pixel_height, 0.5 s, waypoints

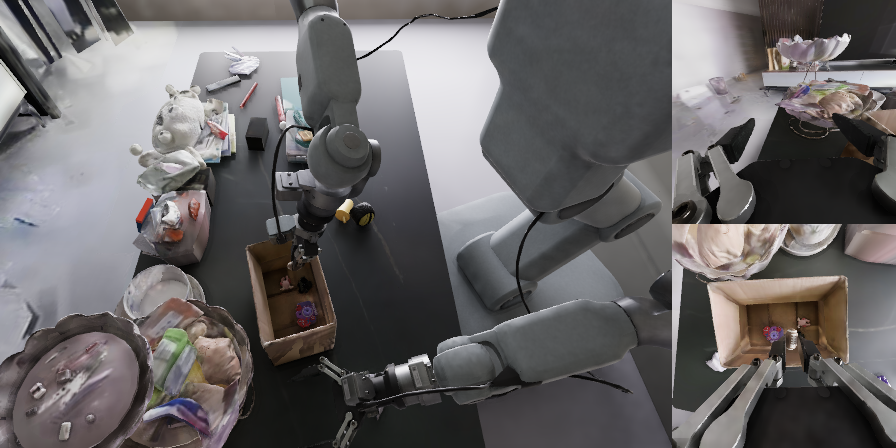R -81 700 375, -27 96 -8, -24 1 97, 19. L -71 714 96, -95 26 -20, -21 -3 98, 100. Camera 894, 0 83 56, 100 0 0

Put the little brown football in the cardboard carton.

R277282143499498506481 L292415180500500500501
